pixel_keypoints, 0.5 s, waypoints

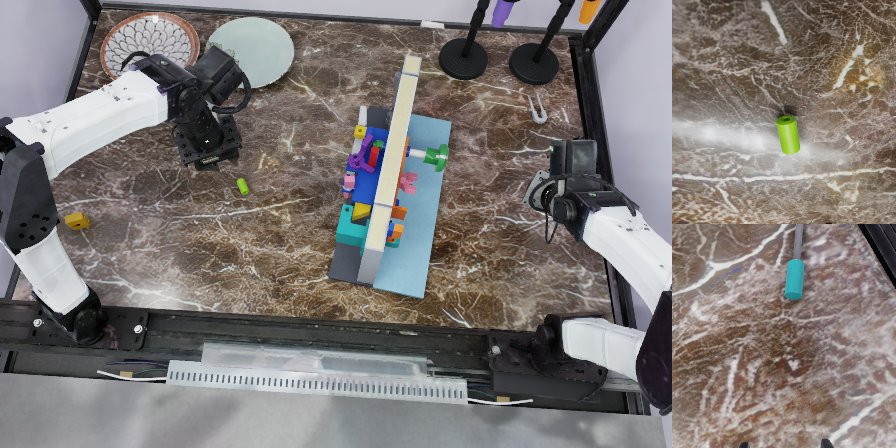R 397 -57 954, 23 -16 96, 89 43 -14, 28. L -201 -111 929, 12 34 93, 95 -30 -1, 31. Camera 926, 2 -39 -92

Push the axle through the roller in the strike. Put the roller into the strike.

R724444505709422500731439499 L366357499402403499379414500
